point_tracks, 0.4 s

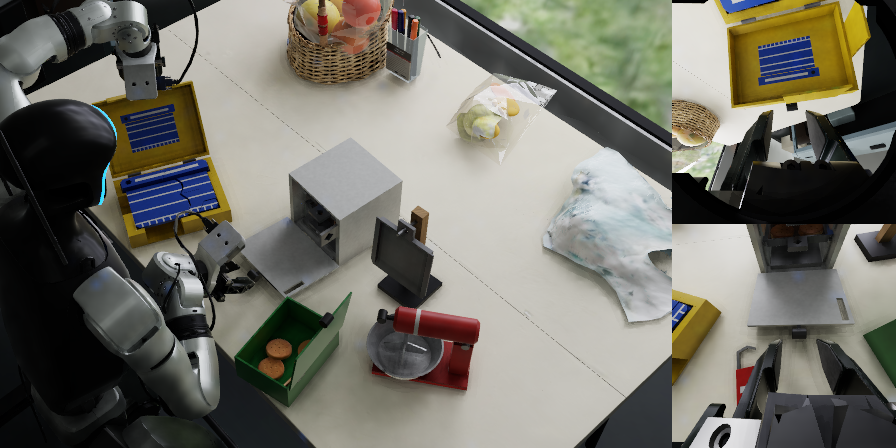R -153 84 1454, 58 5 81, 64 59 -49, 39. L -330 -246 1532, -10 38 92, -98 10 -15, 37. Camera 1200, 0 -65 -76
0: (188.7, 275.5, 1.357)
1: (231.2, 264.7, 1.469)
2: (252.5, 287.2, 1.440)
10: (135.1, 39.3, 1.421)
11: (125.4, 80.7, 1.527)
12: (159.4, 78.2, 1.536)

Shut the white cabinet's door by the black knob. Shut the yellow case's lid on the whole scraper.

0: (189.2, 275.4, 1.357)
1: (232.5, 264.6, 1.468)
2: (253.4, 286.4, 1.439)
10: (132.2, 40.6, 1.447)
11: (121.9, 82.6, 1.551)
12: (154.9, 75.1, 1.564)
